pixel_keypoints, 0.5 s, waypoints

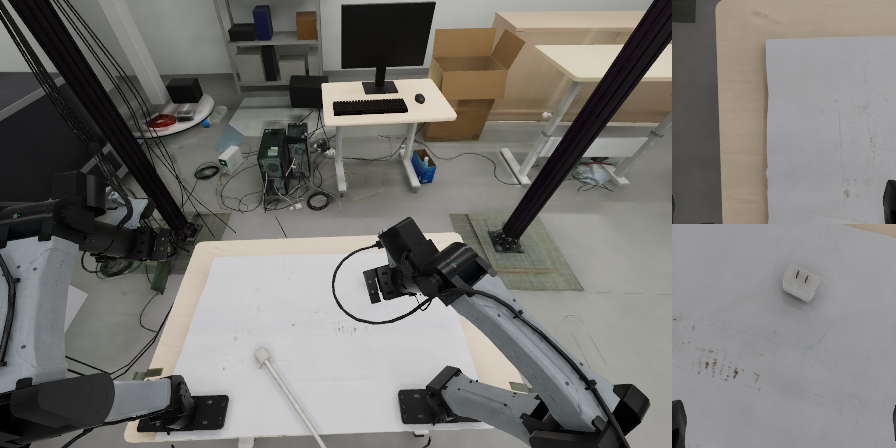R 124 128 635, -14 23 96, 96 -22 19, 98. L -416 58 628, 3 24 97, 100 -3 -3, 98. Camera 803, -1 -66 -75

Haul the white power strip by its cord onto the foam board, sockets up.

R551616488509621490554598493
